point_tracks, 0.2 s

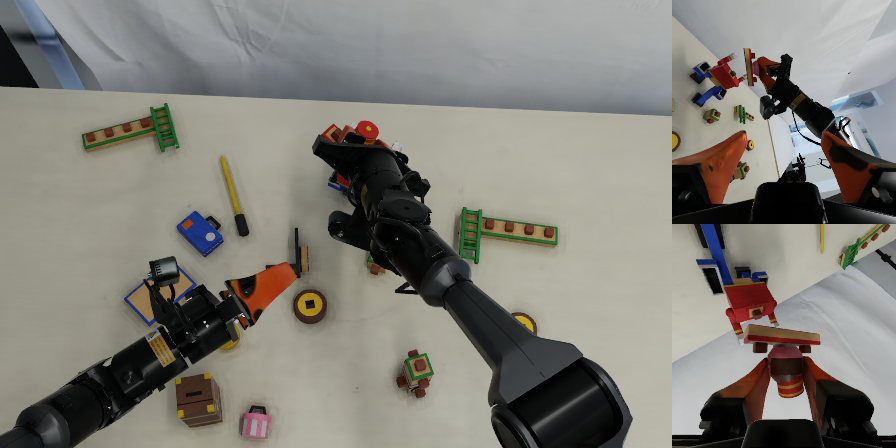R 36 -109 910, -15 -54 83, -87 -33 -37, 42. L -71 67 783, 81 -51 28, 21 -19 -96, 99. Camera 989, 0 -46 -89
0: (380.3, 187.9, 0.810)
1: (381.6, 152.6, 0.921)
2: (343.0, 135.9, 0.898)
10: (186.2, 337.7, 0.750)
11: (281.9, 274.5, 0.726)
12: (269.7, 285.7, 0.840)

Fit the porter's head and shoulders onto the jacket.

0: (372.7, 183.1, 0.820)
1: (369.1, 141.7, 0.922)
2: (355.5, 138.3, 0.918)
10: (186.3, 337.7, 0.749)
11: (282.1, 274.4, 0.726)
12: (269.6, 285.7, 0.840)
